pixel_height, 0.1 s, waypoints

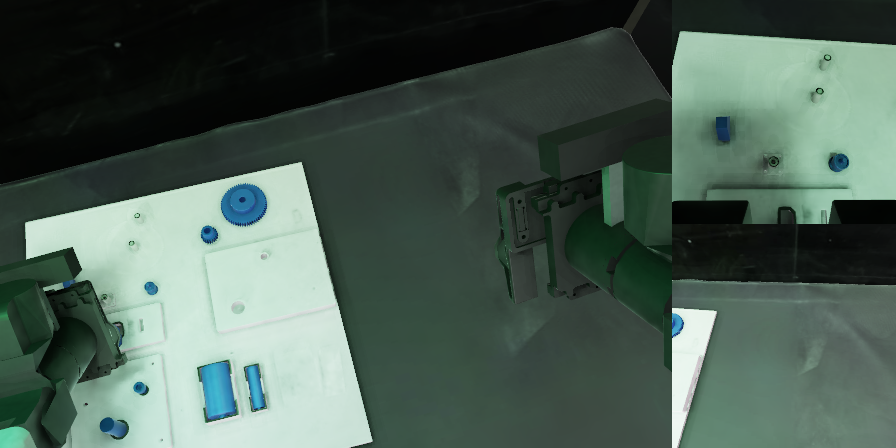R 176 520 224, -25 65 72, 95 0 33, 73. L -284 717 189, -8 74 67, 97 -10 23, 9. Camera 757, -2 91 42, 100 2 0

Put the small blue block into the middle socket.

R540243236500500500500 L107329047498501487491
